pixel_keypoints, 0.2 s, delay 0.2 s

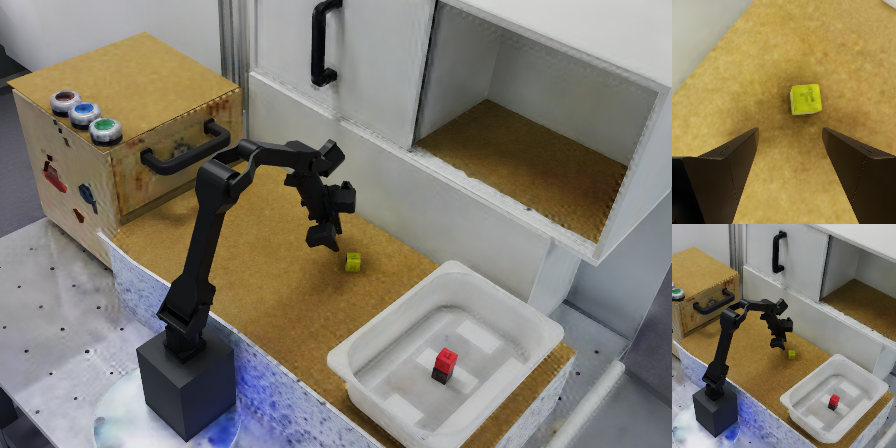R 1 34 1693, 38 75 54, -11 62 -78, 59. Camera 1184, 6 -76 -65

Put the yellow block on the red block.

R483467495507508497504544494
